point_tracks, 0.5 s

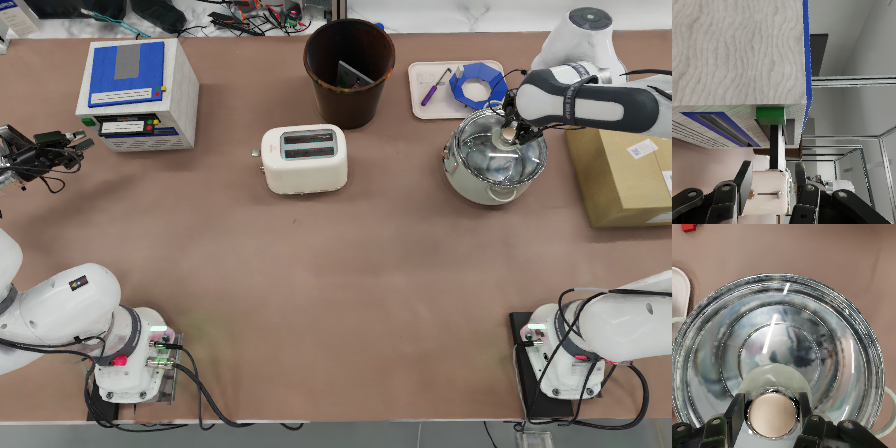R 439 -227 1008, 1 35 94, 28 90 -34, 46. L -659 -222 1046, 85 -49 21, 3 -37 -93, 35. Camera 1061, -1 -35 -94
0: (531.1, 104.0, 0.895)
1: (504.1, 123.5, 1.019)
2: (515.4, 145.0, 0.996)
10: (38.5, 159.9, 1.020)
11: (78.6, 133.1, 1.020)
12: (90.4, 145.0, 1.072)

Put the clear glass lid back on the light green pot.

0: (531.1, 104.7, 0.895)
1: (502.2, 120.5, 1.023)
2: (517.5, 149.7, 0.992)
10: (38.5, 159.9, 1.020)
11: (78.6, 133.2, 1.020)
12: (90.4, 145.0, 1.072)
